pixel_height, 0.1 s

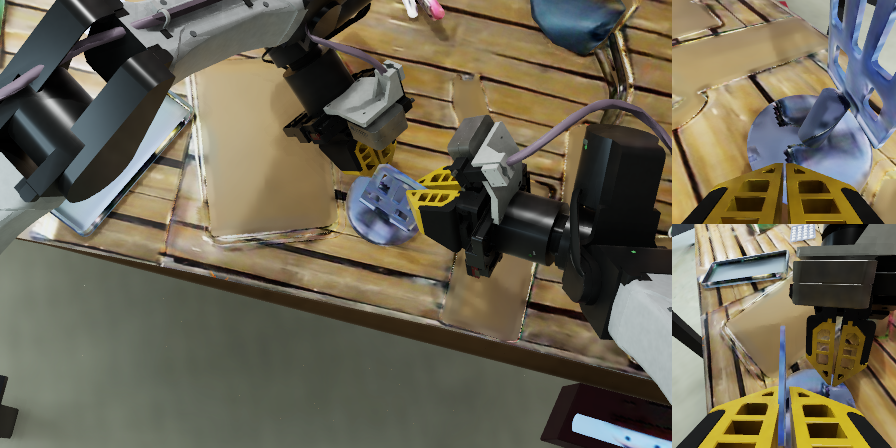R 181 748 236, -79 48 38, 52 20 83, 2. L 155 828 289, 60 46 -65, -72 -5 -70, 0. Camera 846, 13 96 26, 99 -13 0

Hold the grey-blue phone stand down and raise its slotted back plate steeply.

R424193098495503500498 L366145043505497503513
